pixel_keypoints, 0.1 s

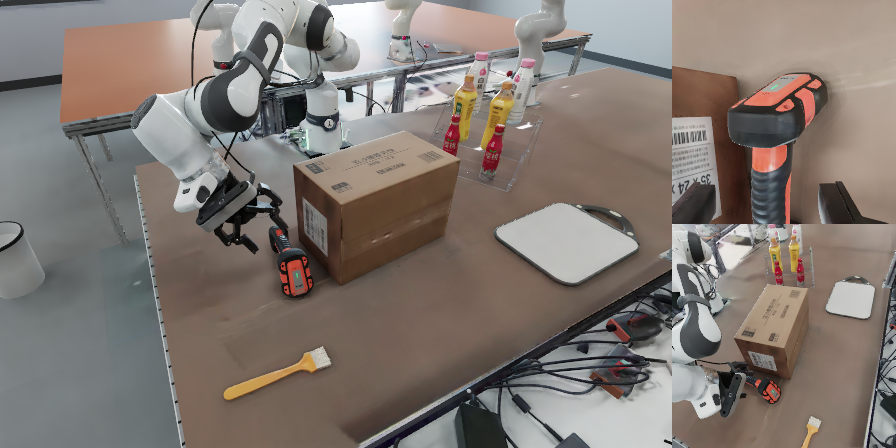R -149 32 863, 51 63 59, -78 62 1, 64. Camera 665, 0 -80 -61

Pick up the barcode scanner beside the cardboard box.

R391456479442493481412527481
